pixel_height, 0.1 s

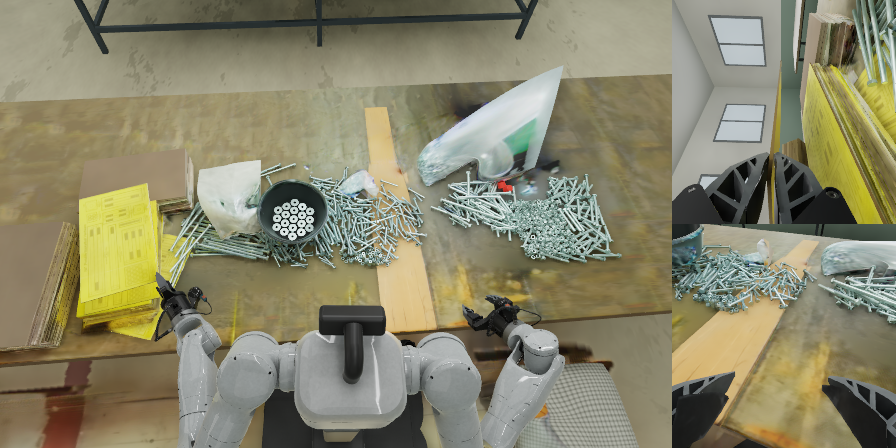R 451 1153 432, -31 58 75, 92 0 38, 79. L -512 1101 492, -62 0 78, 0 100 0, 3. Camera 1300, 2 85 53, 100 -2 0

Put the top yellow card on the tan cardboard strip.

L160277199501503500497
